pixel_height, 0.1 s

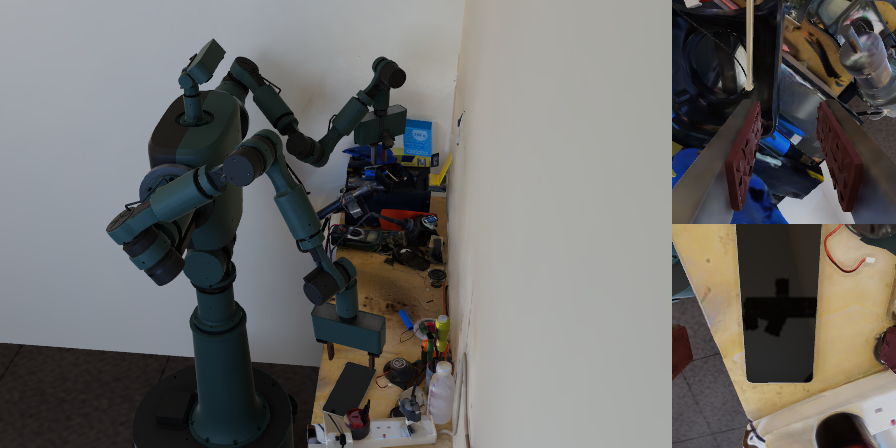R 34 1188 1209, 6 99 12, 93 -1 -37, 85. L 123 1067 1891, 0 100 0, -86 0 -51, 25. Camera 1298, 0 56 83, 100 0 0

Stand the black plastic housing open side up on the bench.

R351359110500500500501 L379164202500509500499
